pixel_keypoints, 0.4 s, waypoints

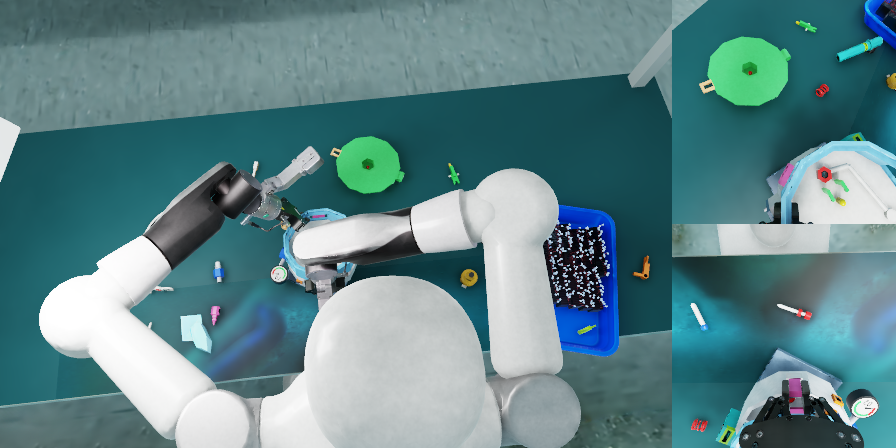R -22 154 1152, 2 40 92, -100 9 -2, 14. L -79 -13 1199, 44 16 88, 57 70 -42, 11. Camera 1260, -1 -36 -93

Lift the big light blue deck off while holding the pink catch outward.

R488579500501602499480605499 L439477500469496502464487498
